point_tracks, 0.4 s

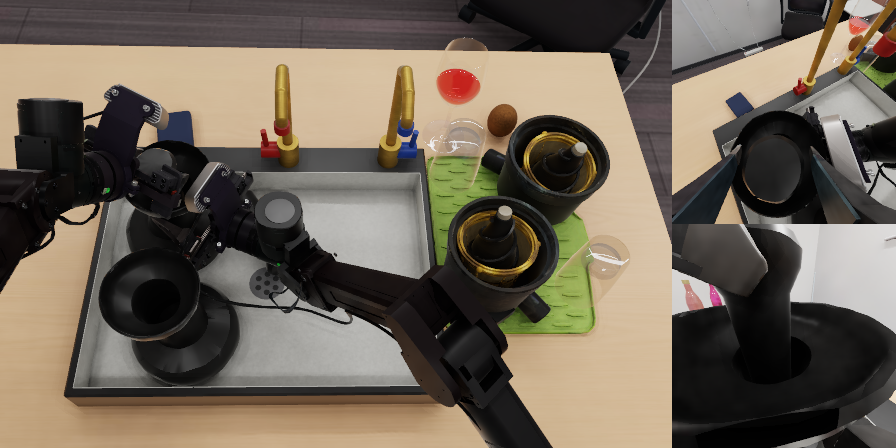R -232 -31 876, -91 -36 22, 42 -78 47, 68. L -234 -77 795, 35 -21 91, 86 45 -23, 74. Camera 853, 3 -50 -87
0: (248.0, 232.5, 0.850)
1: (158.1, 226.5, 0.855)
2: (191.2, 180.1, 0.897)
10: (91.9, 178.9, 0.686)
11: (186.7, 181.1, 0.785)
12: (129.5, 150.4, 0.806)

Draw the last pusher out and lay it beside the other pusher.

0: (248.0, 232.5, 0.850)
1: (166.0, 215.4, 0.865)
2: (183.9, 190.4, 0.887)
10: (91.9, 180.1, 0.687)
11: (174.2, 175.5, 0.790)
12: (141.1, 157.7, 0.802)
